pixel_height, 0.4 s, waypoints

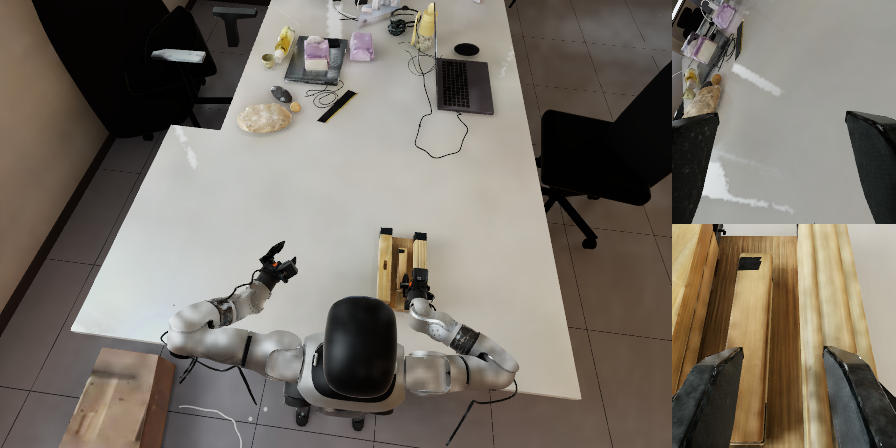R 241 967 416, 9 54 84, 99 -1 -10, 33. L -103 902 455, 41 27 87, 49 74 -46, 51. Camera 1057, 2 86 52, 100 -3 0

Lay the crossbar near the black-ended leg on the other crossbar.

R433276113510499500499 L288252155500500500501
